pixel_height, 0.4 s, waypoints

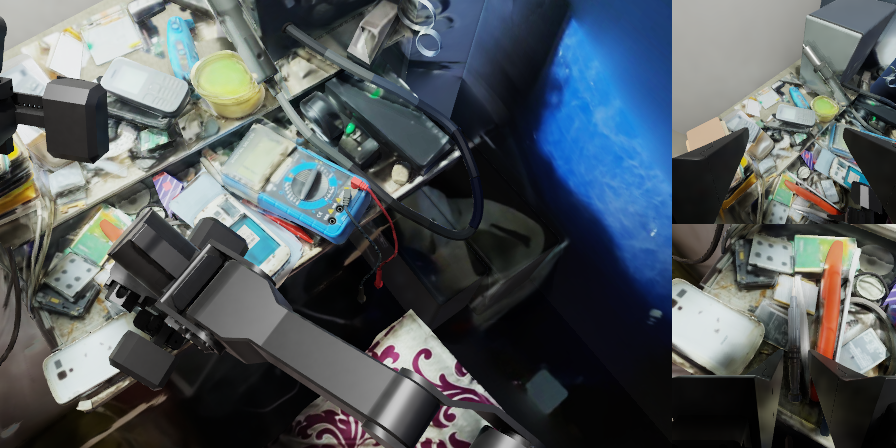R -199 763 221, -48 84 25, 47 0 88, 23. L -268 506 346, 11 63 76, 99 2 -16, 86. Camera 785, 0 92 38, 100 0 0

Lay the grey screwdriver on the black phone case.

R166301022499500501479 L035084279
